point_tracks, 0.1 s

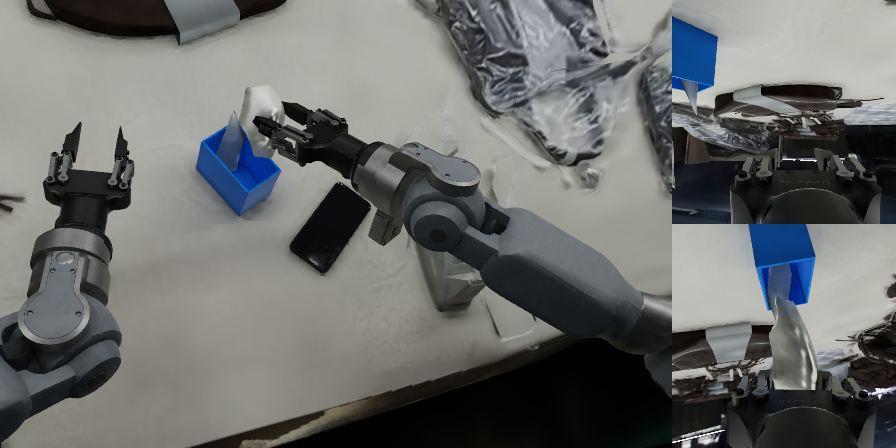R -97 -156 797, -77 -47 42, -62 43 -65, 49. L -299 -116 726, -12 -78 61, -96 -7 -28, 46. Camera 865, 31 -39 -87
0: (332.8, 147.3, 0.746)
1: (283.3, 103.9, 0.820)
2: (248.2, 119.1, 0.774)
10: (86.2, 204.1, 0.653)
11: (71.8, 129.0, 0.717)
12: (127.5, 135.1, 0.736)

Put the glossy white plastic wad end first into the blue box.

0: (327.8, 146.9, 0.748)
1: (270.8, 106.2, 0.810)
2: (252.0, 114.7, 0.786)
10: (86.1, 204.0, 0.653)
11: (71.7, 128.9, 0.717)
12: (127.6, 135.1, 0.736)
